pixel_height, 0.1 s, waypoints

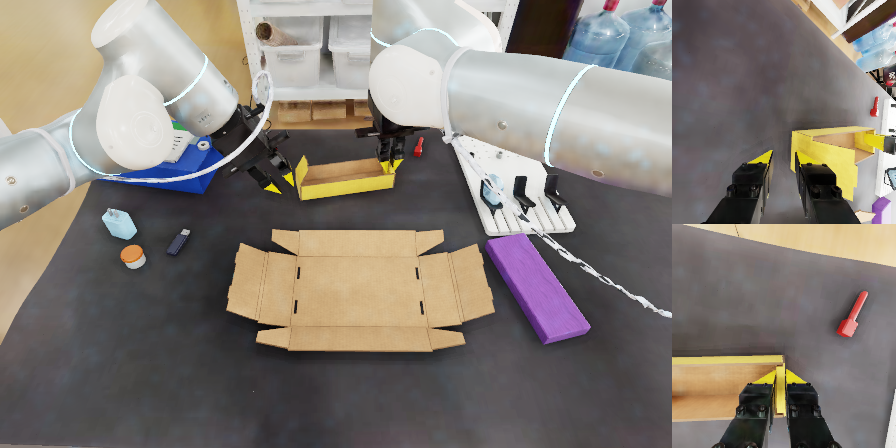R 98 562 653, -1 100 1, 98 1 21, 9. L -105 559 602, 47 88 10, 85 -48 22, 24. Camera 595, -1 75 67, 100 1 0

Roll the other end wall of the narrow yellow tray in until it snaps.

R382172026499497501491 L291182040499501511502
